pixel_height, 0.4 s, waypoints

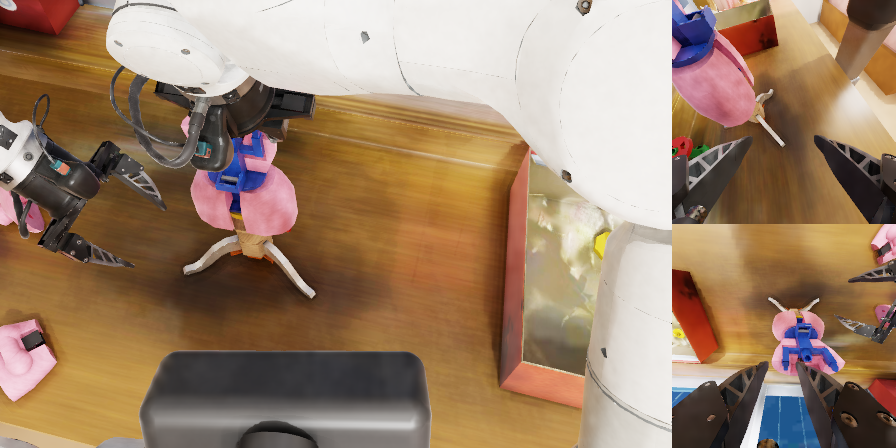R -88 526 411, 7 96 28, -98 2 19, 38. L -259 705 384, 61 77 -17, -41 12 -90, 82. Camera 854, -1 87 49, 100 1 0

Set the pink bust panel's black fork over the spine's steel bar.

R256126330500500501501 L082293113528523542501
